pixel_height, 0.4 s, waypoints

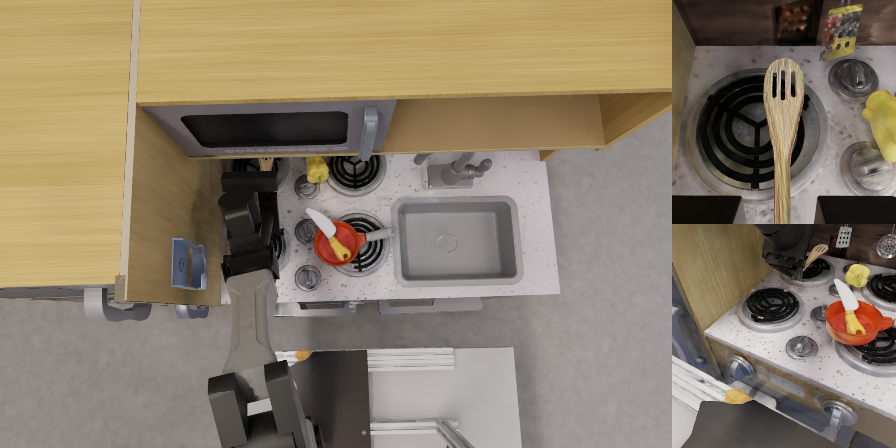R -137 949 200, 0 71 71, 100 -2 2, 7. Camera 995, 0 98 18, 100 0 0

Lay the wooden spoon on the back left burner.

R261201031498493501493
